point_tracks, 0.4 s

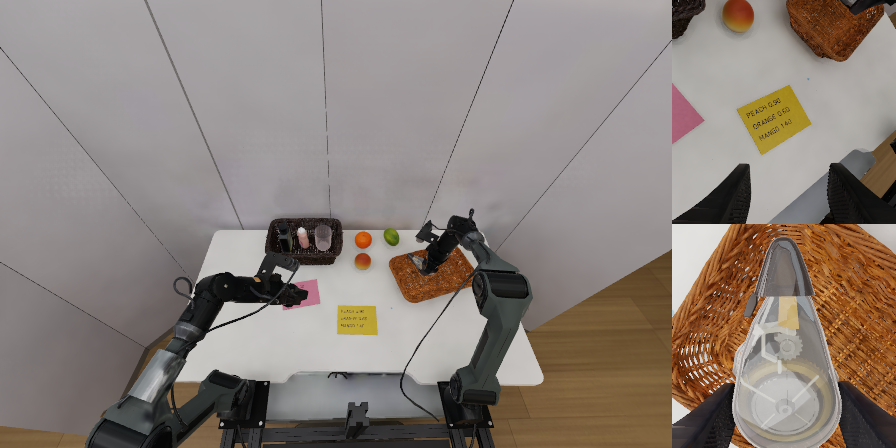R 322 150 969, -20 64 74, 59 -53 61, 55. L -101 178 722, 63 22 75, 75 11 -66, 43. Camera 972, -1 -64 -77
0: (444.0, 246.7, 0.880)
1: (423.2, 273.3, 0.946)
2: (431.4, 260.0, 0.992)
10: (259.3, 289.9, 0.633)
11: (305.5, 295.2, 0.702)
12: (289.8, 288.8, 0.743)

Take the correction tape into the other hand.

0: (443.6, 246.7, 0.863)
1: (421.6, 268.6, 0.941)
2: (426.8, 263.7, 0.961)
10: (281.5, 273.8, 0.674)
11: (325.2, 285.3, 0.727)
12: (311.4, 280.5, 0.774)
